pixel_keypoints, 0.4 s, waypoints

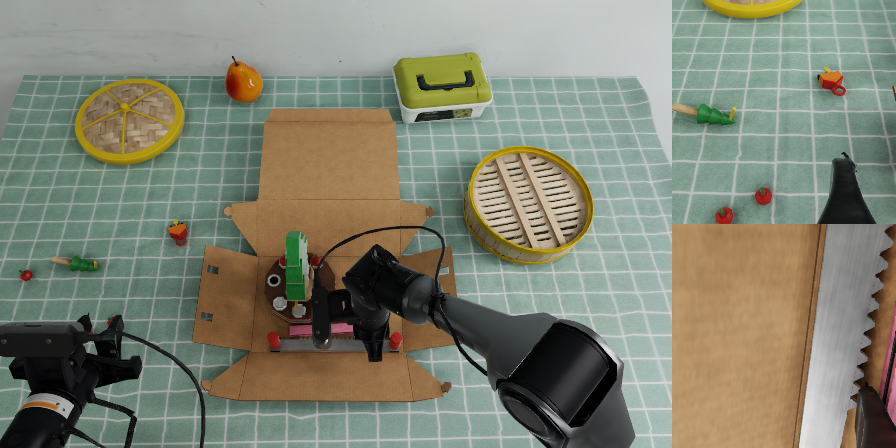R 53 170 853, 3 47 88, -8 -88 47, 19. L -304 131 664, 0 -51 86, 100 0 1, 35. Camera 851, 0 -47 -88

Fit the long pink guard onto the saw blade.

R534601451532655459530624457 L223763500289652500243652500
